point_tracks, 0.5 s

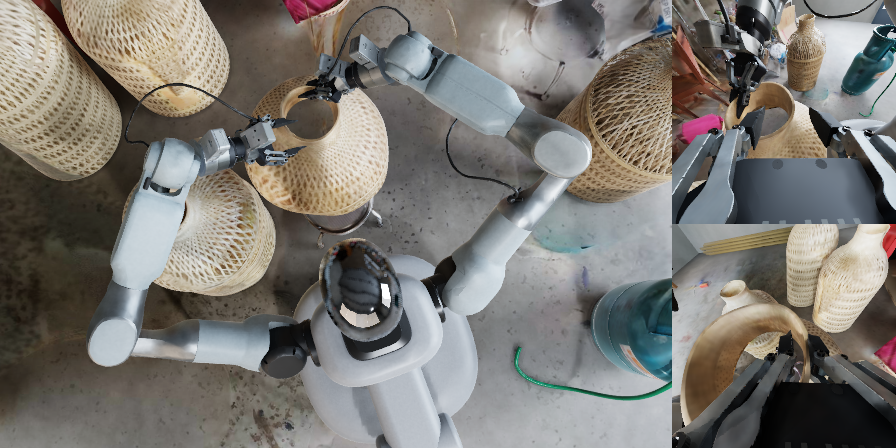R -82 -310 1265, -78 9 62, 12 -95 29, 14. L -84 -198 1179, 77 -28 57, 37 93 -4, 58. Camera 1963, -7 -16 -98
0: (341.3, 80.2, 1.191)
1: (300.5, 99.6, 1.261)
2: (302.5, 86.9, 1.270)
10: (251.5, 145.2, 1.111)
11: (304.8, 150.6, 1.177)
12: (291.7, 118.1, 1.181)

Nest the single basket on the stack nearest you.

0: (341.1, 80.4, 1.189)
1: (300.6, 97.2, 1.260)
2: (301.8, 89.7, 1.266)
10: (272.0, 142.2, 1.139)
11: (322.9, 147.4, 1.205)
12: (310.3, 116.1, 1.209)
